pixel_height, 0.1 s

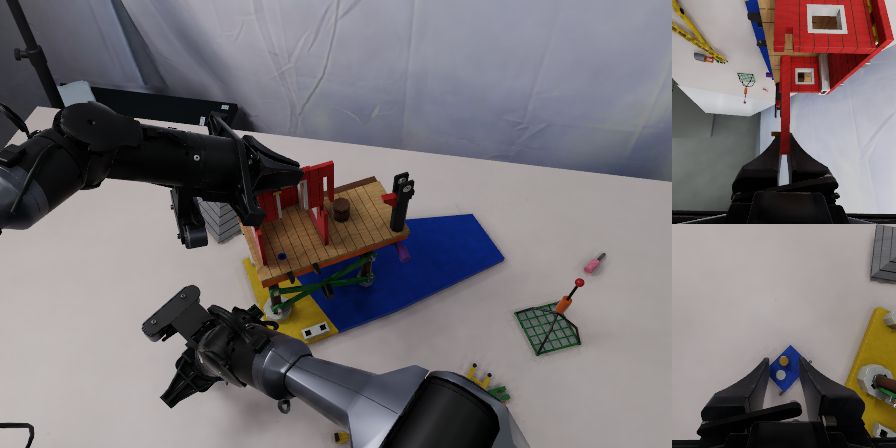R -185 700 301, -36 87 32, 64 -2 77, 37. L -57 447 420, 80 50 32, -37 0 93, 5. Camera 734, 0 79 61, 100 0 0

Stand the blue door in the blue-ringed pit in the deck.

R207354030500501501499 L287173287500500500495
